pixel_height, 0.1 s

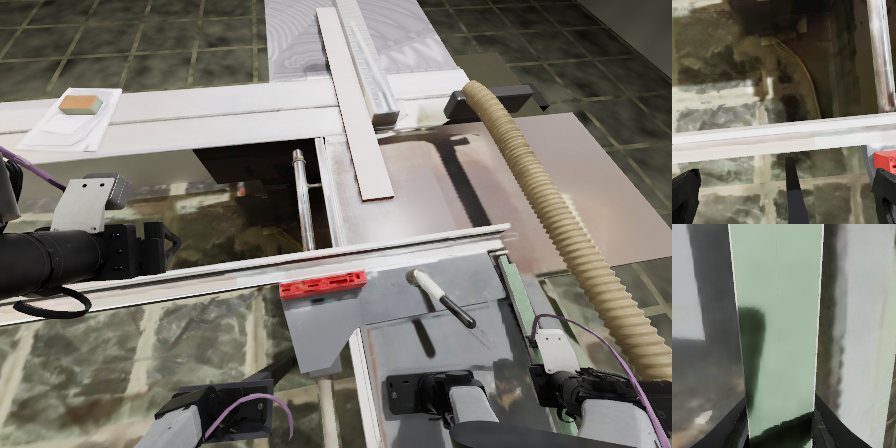R 481 578 -87, 42 90 8, 90 -43 2, 26. L -287 342 121, -2 89 45, 100 -1 7, 90. Camera 637, 3 90 43, 100 -3 0

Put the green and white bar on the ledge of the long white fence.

R564373100506492490474
